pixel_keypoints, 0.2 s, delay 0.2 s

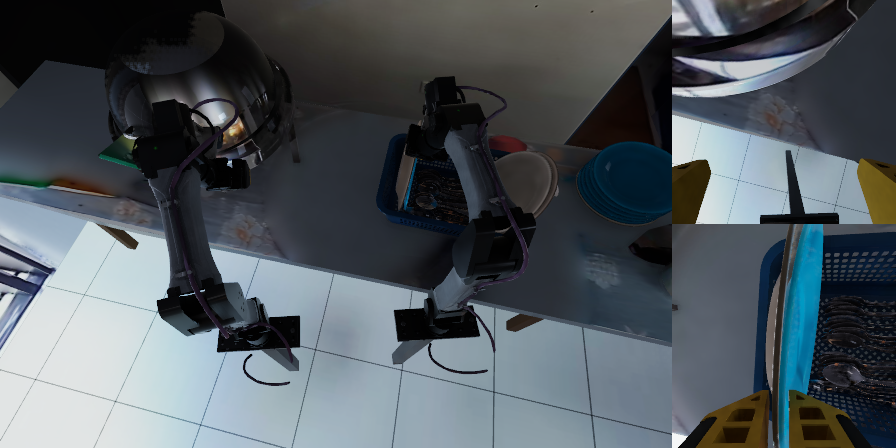R 201 -181 874, -11 4 99, 97 24 10, 8. L -258 -99 766, 2 3 100, 100 -5 -1, 93. Camera 934, -2 -47 -88

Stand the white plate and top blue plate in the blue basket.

R599375488575392489583395489 L361418500410431500358435500
